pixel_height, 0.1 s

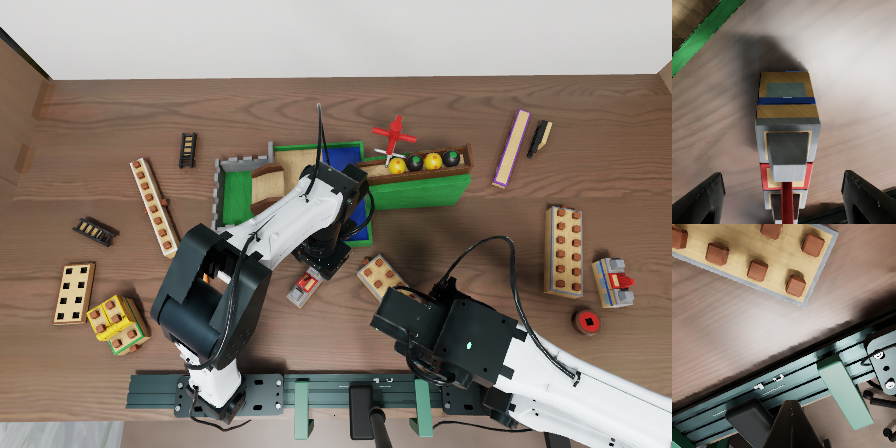R 134 661 21, 0 100 0, 88 0 -48, 0. L -56 730 177, -17 95 -25, 80 -2 -60, 57. Camera 806, -2 94 34, 100 2 0

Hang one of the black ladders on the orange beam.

R423348145500500500500 L316241107506492487501
